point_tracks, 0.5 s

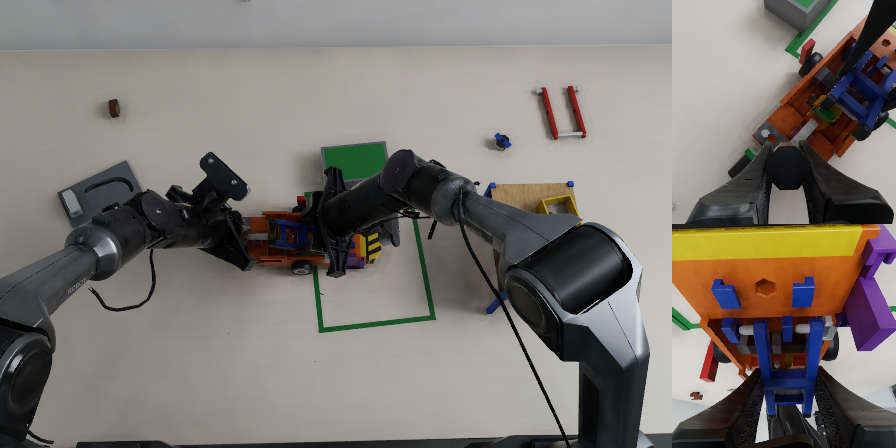R -46 18 857, -63 33 70, 2 91 -41, 42. L -149 5 849, 34 2 94, 72 64 -28, 22. Camera 850, 0 -41 -91
0: (358.3, 208.5, 0.773)
1: (306.0, 217.5, 0.870)
2: (306.0, 255.1, 0.845)
10: (189.8, 225.7, 0.736)
11: (245.9, 236.3, 0.843)
12: (227.3, 218.6, 0.855)

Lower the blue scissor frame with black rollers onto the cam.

0: (358.0, 206.6, 0.776)
1: (306.0, 228.4, 0.865)
2: (306.1, 240.6, 0.856)
10: (189.7, 225.7, 0.736)
11: (240.9, 231.7, 0.846)
12: (232.0, 223.2, 0.852)
